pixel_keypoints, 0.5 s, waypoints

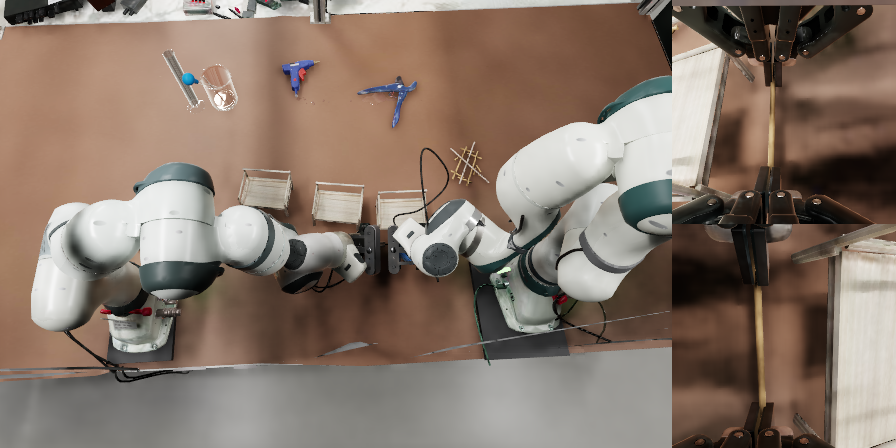R 233 57 1169, 7 -4 100, -1 -100 -4, 3. L 126 59 1167, 64 -2 77, 1 100 2, 4. Camera 1145, 0 -34 -94

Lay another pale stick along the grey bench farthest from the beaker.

R587538506581534505581526505 L519537506543536506543528506
